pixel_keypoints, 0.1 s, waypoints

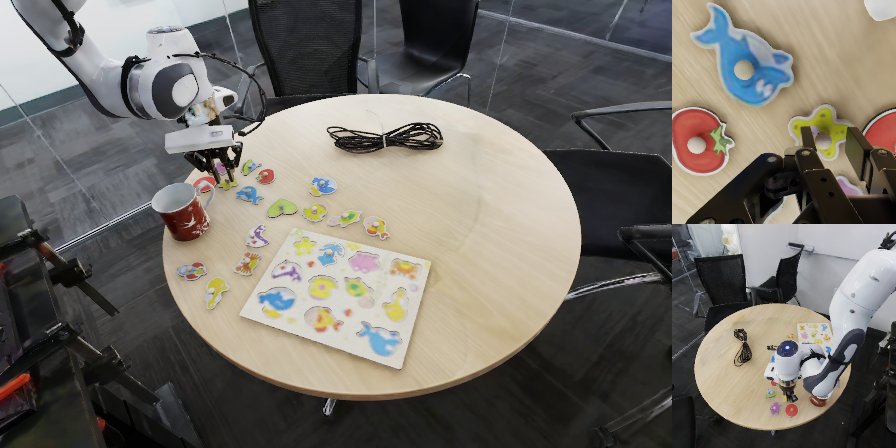R -277 -116 920, 9 69 72, -99 14 -1, 30. Camera 589, -9 -68 -73

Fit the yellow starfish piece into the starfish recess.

R375370509399429510382433510
